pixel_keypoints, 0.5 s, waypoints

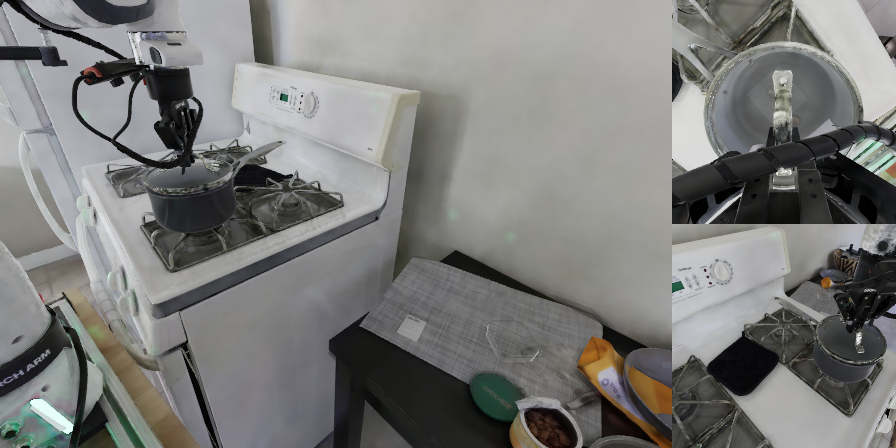R -298 -130 653, -2 86 51, 0 51 -86, 16. Camera 404, 2 -86 -52

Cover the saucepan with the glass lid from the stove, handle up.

R336306499353399491349404512
